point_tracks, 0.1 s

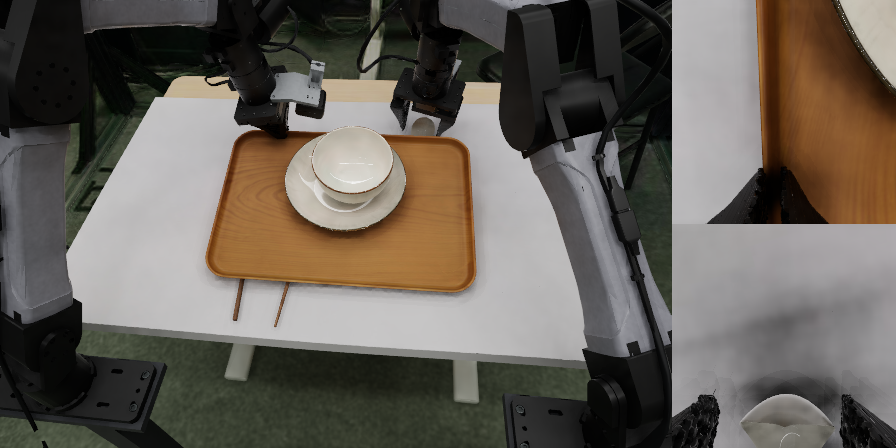R 147 -167 817, 0 53 85, 93 31 -19, 60. L -91 -152 772, 24 49 84, -10 87 -49, 9. Camera 560, -6 -63 -78
0: (433.6, 71.5, 0.715)
1: (399.3, 121.2, 0.824)
2: (443.9, 133.7, 0.809)
10: (251.2, 75.6, 0.672)
11: (278.6, 138.1, 0.765)
12: (281.4, 124.3, 0.779)

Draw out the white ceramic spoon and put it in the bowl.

0: (433.6, 71.5, 0.715)
1: (399.4, 121.2, 0.824)
2: (443.8, 133.7, 0.809)
10: (251.1, 75.7, 0.672)
11: (278.9, 136.1, 0.767)
12: (280.8, 126.6, 0.777)
